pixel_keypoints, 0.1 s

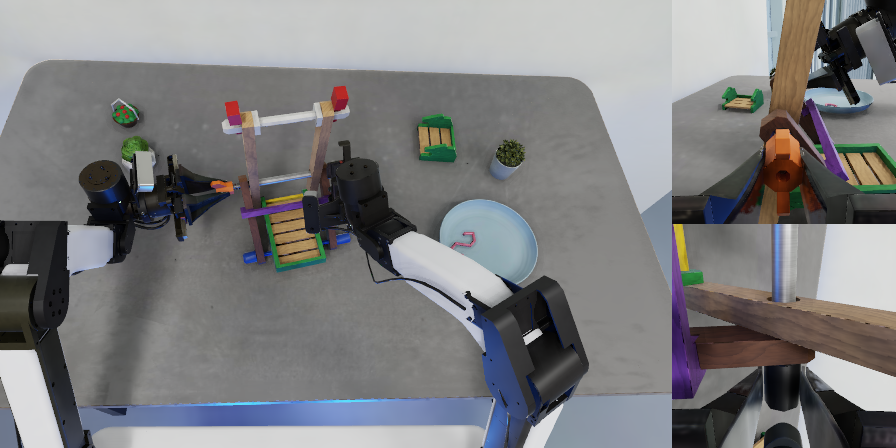R 2 -97 858, -26 -50 82, -6 -84 -53, 21. L -200 -59 824, 96 -18 20, 25 86 -45, 21. Camera 842, 8 -48 -88

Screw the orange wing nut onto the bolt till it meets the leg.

R520466500502427493501413507 L318466502390456507389441496
